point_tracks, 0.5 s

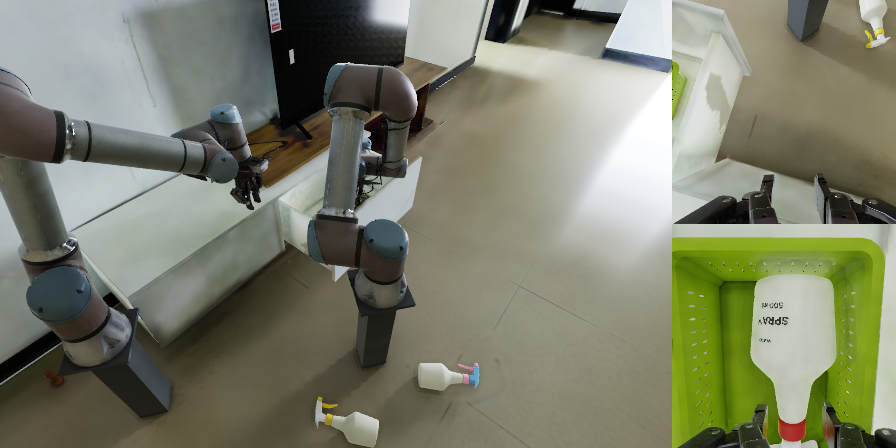R 66 -68 1582, -11 80 59, 76 45 -47, 47. L -269 -69 1183, 10 75 65, -41 63 -66, 36. Camera 1314, 0 -72 -69
0: (355.0, 184.5, 1.511)
1: (345.2, 205.0, 1.598)
2: (357.2, 211.7, 1.567)
10: (243.3, 171.7, 1.105)
11: (248.3, 208.0, 1.165)
12: (258.0, 197.9, 1.202)

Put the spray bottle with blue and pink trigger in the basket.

0: (365.7, 157.2, 1.382)
1: (354.7, 180.9, 1.470)
2: (367.6, 187.9, 1.437)
10: (243.2, 171.7, 1.105)
11: (248.3, 208.0, 1.165)
12: (258.0, 197.9, 1.202)
